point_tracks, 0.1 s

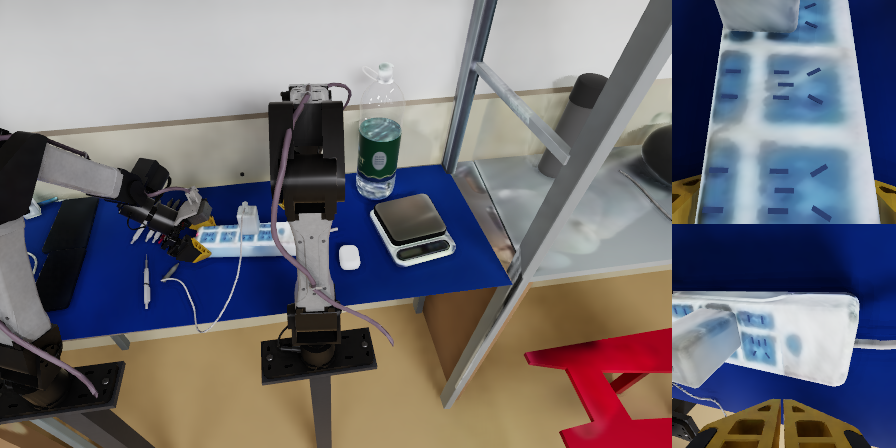R -105 -43 848, -34 72 60, 94 25 24, 0. L -290 39 902, 75 45 48, 3 71 -71, 66. Camera 708, 0 -69 -73
0: (303.7, 158.4, 0.775)
1: (282.7, 202.8, 0.846)
2: (291.7, 205.3, 0.850)
10: (158.2, 216.9, 0.845)
11: (205.2, 255.3, 0.872)
12: (212.7, 227.5, 0.933)

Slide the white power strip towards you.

10: (158.1, 216.4, 0.844)
11: (207.3, 247.4, 0.885)
12: (211.2, 232.8, 0.917)
